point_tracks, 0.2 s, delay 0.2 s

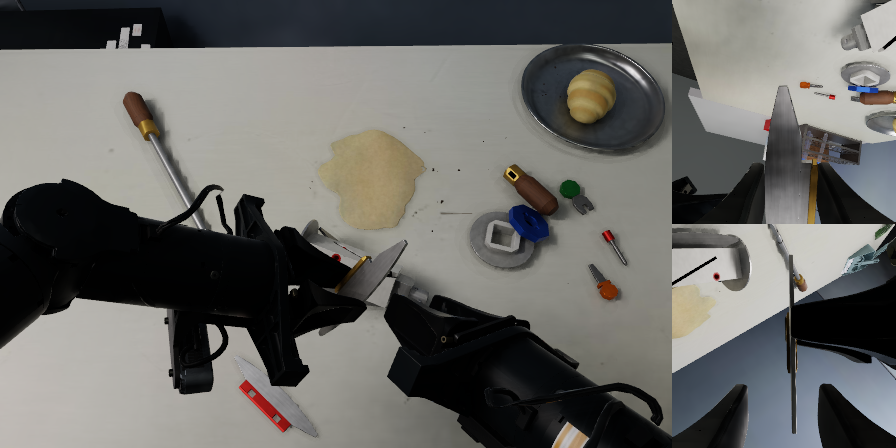R 63 67 418, -53 -38 76, -77 -14 -62, 36. L 4 57 468, 81 19 55, -26 -73 64, 28. Camera 640, 0 -49 -87
0: (558.7, 421.6, 0.327)
1: (447.4, 317.6, 0.435)
2: (395.1, 314.0, 0.400)
10: (203.0, 271.9, 0.402)
11: (333.7, 270.6, 0.484)
12: (349.5, 317.7, 0.453)

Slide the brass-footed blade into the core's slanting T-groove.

0: (553.7, 416.1, 0.326)
1: (445.1, 310.7, 0.433)
2: (392.1, 309.2, 0.401)
10: (203.0, 272.0, 0.402)
11: (338.1, 283.7, 0.475)
12: (344.7, 303.4, 0.462)
